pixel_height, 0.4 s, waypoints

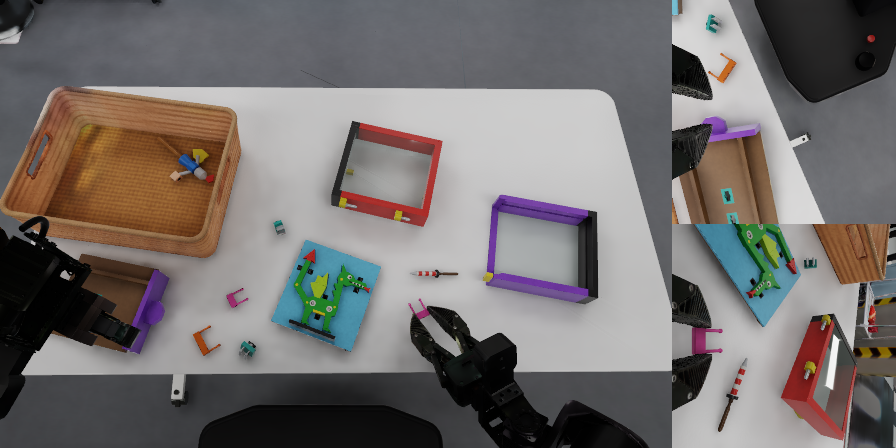R 167 830 178, -38 52 76, 91 4 42, 25. L -299 711 128, 1 100 0, -92 1 40, 23. Camera 872, 2 92 39, 100 -2 0

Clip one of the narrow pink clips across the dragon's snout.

R416305086473534524475 L119331161500500500501
